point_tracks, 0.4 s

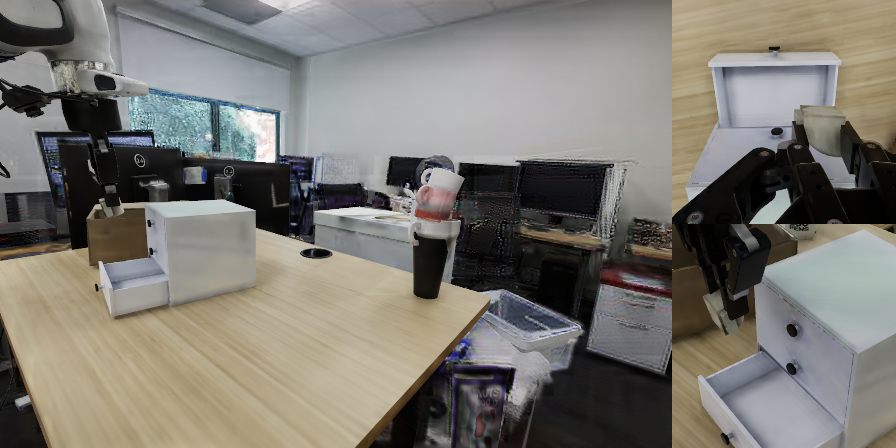R -403 -47 582, 1 96 28, -63 -22 75, 28. Camera 277, 5 -98 -21
0: (96.4, 127.7, 0.548)
1: (112.4, 199.8, 0.564)
2: (109.4, 195.7, 0.600)

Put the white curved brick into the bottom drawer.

0: (104.1, 174.7, 0.546)
1: (123.1, 243.1, 0.574)
2: (121.5, 240.5, 0.589)
